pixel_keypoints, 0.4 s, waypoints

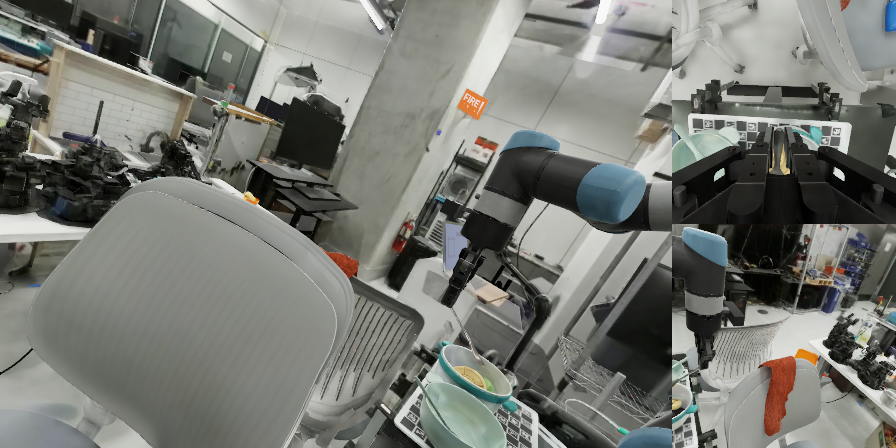R 211 130 596, -38 90 21, 48 0 88, 10. Camera 520, 41 -88 -24

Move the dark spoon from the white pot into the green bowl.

R639547397608650389615650369
